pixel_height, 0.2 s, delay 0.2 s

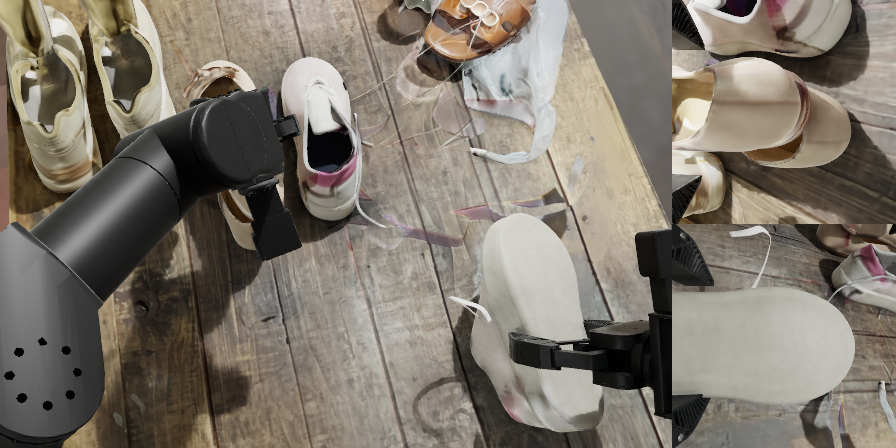R 236 871 241, -47 81 36, 88 39 27, 89. L -126 876 487, -16 87 46, -93 3 -37, 103. Camera 964, 0 92 40, 100 0 0

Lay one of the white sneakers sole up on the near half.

R543337091499500500519 L236148081499500500452
